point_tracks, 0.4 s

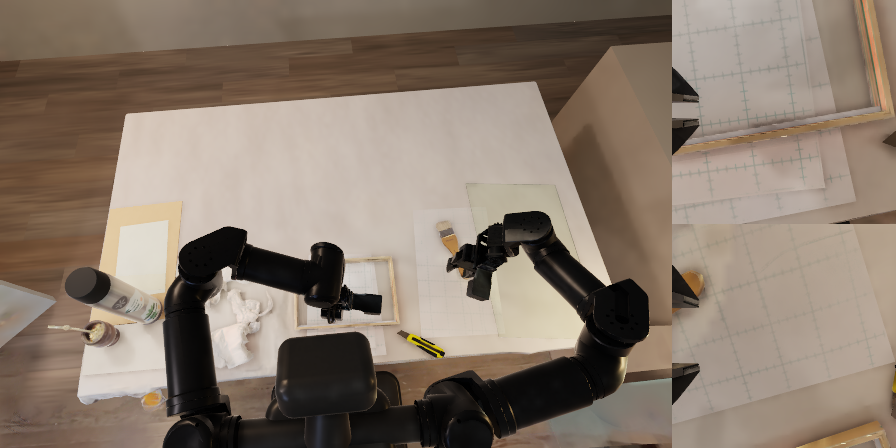R 360 136 1130, -18 41 89, -94 -34 -3, 43. L 2 250 1103, 9 40 91, -13 91 -39, 13. Camera 1184, -1 -40 -92
0: (478.9, 256.5, 1.023)
1: (467.9, 273.7, 1.131)
2: (448.1, 266.4, 1.129)
10: (332.5, 302.1, 0.993)
11: (335.9, 316.7, 1.097)
12: (337.4, 305.3, 1.109)

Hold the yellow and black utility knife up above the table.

0: (482.5, 292.5, 0.998)
1: (457.8, 310.6, 1.095)
2: (445.8, 290.9, 1.102)
10: (322.8, 300.4, 0.962)
11: (323.3, 313.2, 1.069)
12: (329.7, 306.6, 1.075)
